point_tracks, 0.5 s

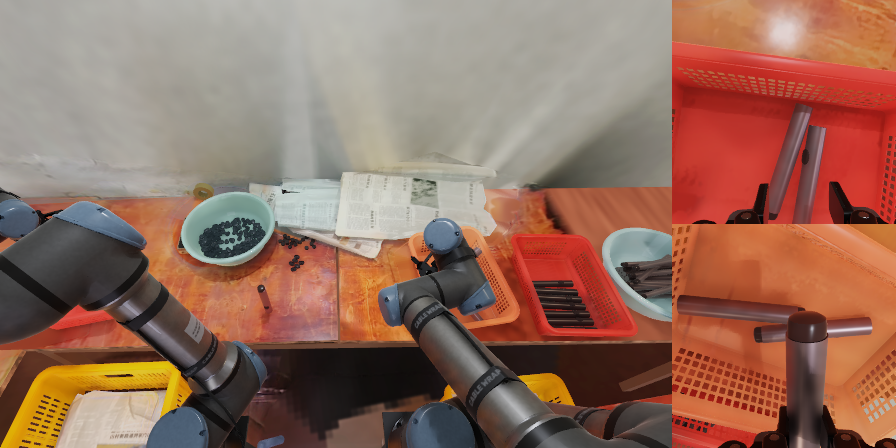R 354 114 944, 45 30 84, -57 -63 53, 23. L -753 116 975, 15 62 77, 35 69 -63, 44. Camera 964, 0 -64 -77
0: (455.5, 255.4, 0.842)
1: (467.7, 270.0, 0.932)
2: (456.0, 259.5, 0.955)
10: (42.6, 239.6, 0.883)
11: (75.0, 272.6, 0.954)
12: (78.2, 255.6, 0.995)

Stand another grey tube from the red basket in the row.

0: (455.4, 255.4, 0.843)
1: (464.5, 267.1, 0.938)
2: (459.0, 262.2, 0.949)
10: (8.6, 257.1, 0.868)
11: (43.4, 289.0, 0.941)
12: (51.3, 270.0, 0.981)
